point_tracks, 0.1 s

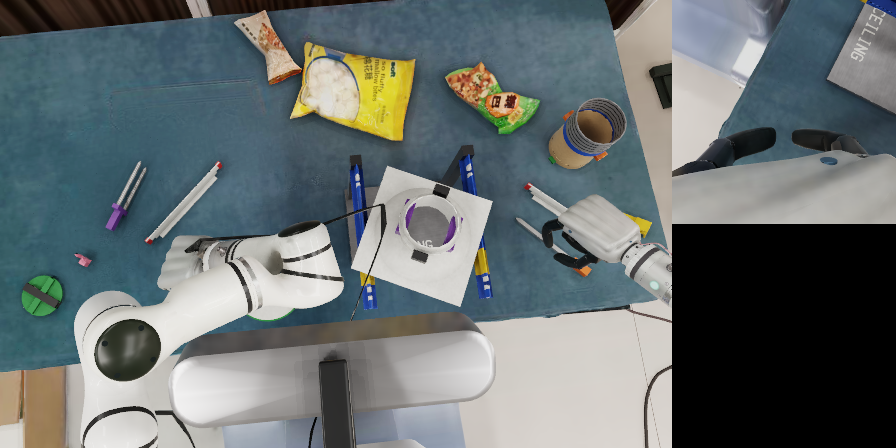R 364 46 964, -36 42 83, -54 -82 19, 13, tips 2 103 113, -13 117 145, -18 69 92, -34 75 80, -50 77 69. L -179 68 908, 32 11 94, -93 -14 33, 27, tips -1 97 119, 17 123 146, 21 69 88, 37 74 78, 53 78 69. Camera 1119, 0 -23 -97
0: (606.2, 220.6, 0.864)
1: (558.6, 259.4, 0.961)
2: (546.6, 243.1, 0.967)
3: (0.002, 0.103, 0.113)
4: (-0.013, 0.117, 0.145)
5: (-0.018, 0.069, 0.092)
6: (-0.034, 0.075, 0.080)
7: (-0.050, 0.077, 0.069)
10: (179.1, 263.7, 0.795)
11: (210.1, 264.7, 0.916)
12: (236.0, 269.5, 0.900)
13: (-0.001, 0.097, 0.119)
14: (0.017, 0.123, 0.146)
15: (0.021, 0.069, 0.088)
16: (0.037, 0.074, 0.078)
17: (0.053, 0.078, 0.069)

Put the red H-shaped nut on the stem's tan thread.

0: (606.2, 220.7, 0.863)
1: (559.3, 260.5, 0.960)
2: (545.9, 242.1, 0.967)
3: (0.003, 0.103, 0.113)
10: (193.9, 268.0, 0.801)
11: (229.3, 269.5, 0.918)
12: (240.4, 271.2, 0.911)
